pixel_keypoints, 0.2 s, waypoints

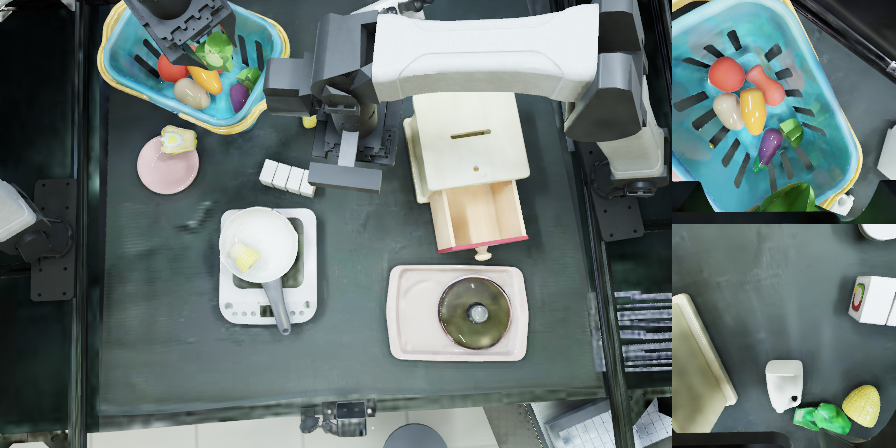R 44 -170 665, 12 13 98, -98 -13 14, 65. L -159 -228 574, 5 -6 100, 81 -59 -7, 44. Camera 721, -1 -13 -99

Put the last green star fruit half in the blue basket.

R523282500554340501503332500 L347190507388240509377254503
